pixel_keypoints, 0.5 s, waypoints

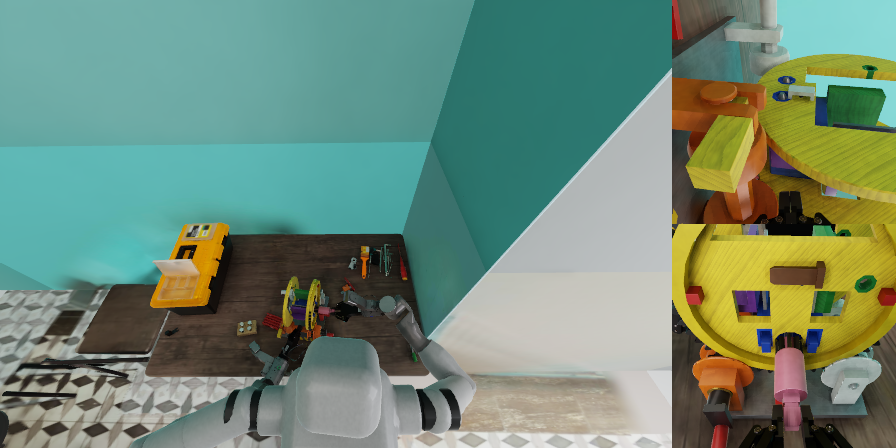R -10 377 1092, -86 23 46, 13 -77 63, 14. L -149 431 1055, 39 -62 68, -3 -75 -66, 0. Camera 1192, -1 -64 -77

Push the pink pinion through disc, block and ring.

R521627500496633505496626497 L450696500464652500465656500
